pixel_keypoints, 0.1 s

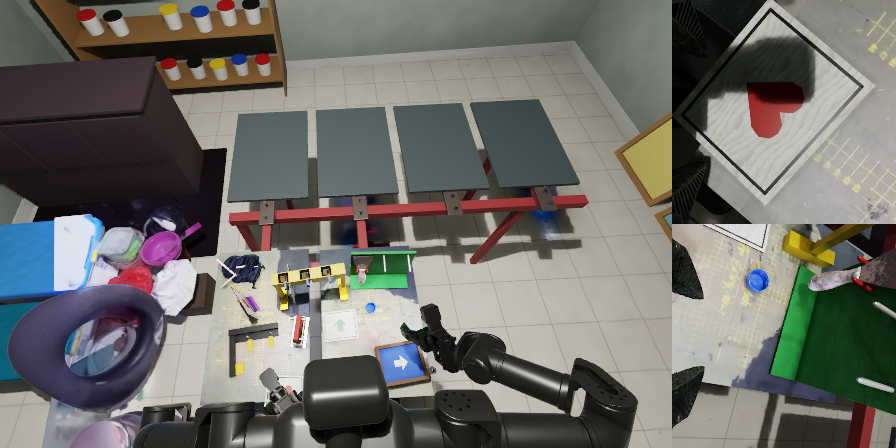R 273 344 1162, -18 -8 98, 94 -30 15, 63. L -146 656 1188, 2 48 88, 77 -57 29, 89. Camera 1351, -2 -48 -88

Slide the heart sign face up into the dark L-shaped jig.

R592665500567650501586640499 L455770504471756502449785505
